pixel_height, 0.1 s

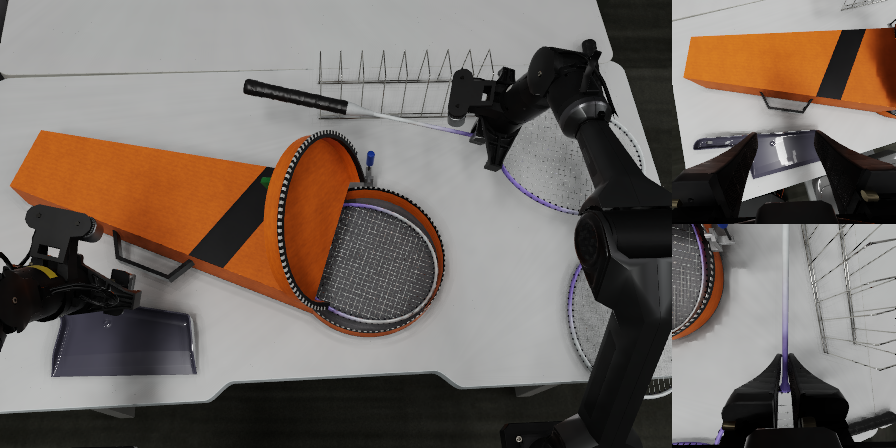R 248 811 508, -19 97 17, 20 -13 97, 8. L -293 742 243, 9 89 46, 98 0 -20, 72. Camera 908, 2 92 40, 100 -2 0

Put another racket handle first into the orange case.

R482133111501500501492 L100276166500500500499
